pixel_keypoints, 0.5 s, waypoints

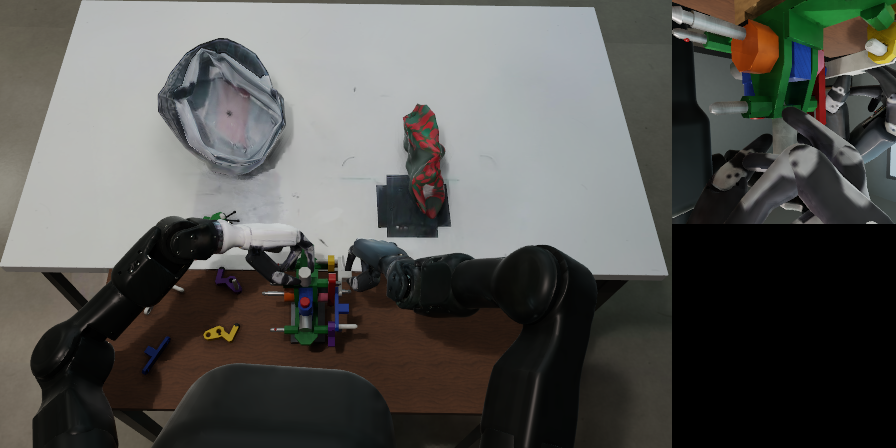R 21 94 1089, -82 36 45, -9 -85 52, 13, tips -74 93 150, -80 131 159, -83 101 130, -110 121 131, -96 103 84. L -53 87 1018, 69 72 -8, 70 -63 34, 20, tips 65 100 154, 69 143 159, 74 111 130, 101 133 132, 88 112 84. Camera 1102, 1 -49 -87

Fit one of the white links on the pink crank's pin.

R571543499514596494511558503t500497501i499505501r500500500 L420501500473572497464584503t500499500i500499500m500500500
